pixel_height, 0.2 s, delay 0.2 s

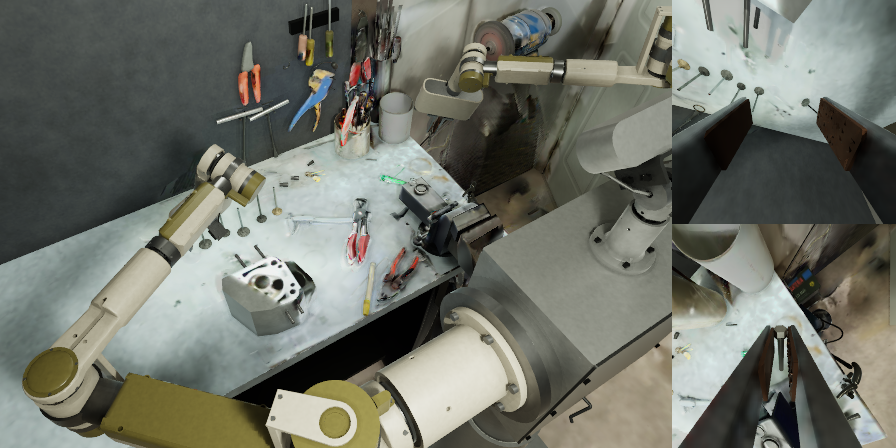R 265 916 1069, -14 95 29, 98 17 -8, 11. L -293 835 634, -31 93 21, -57 0 -82, 59. Camera 1069, 0 78 62, 100 0 0

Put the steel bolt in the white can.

R419101193541436493495 L199235232500500500501
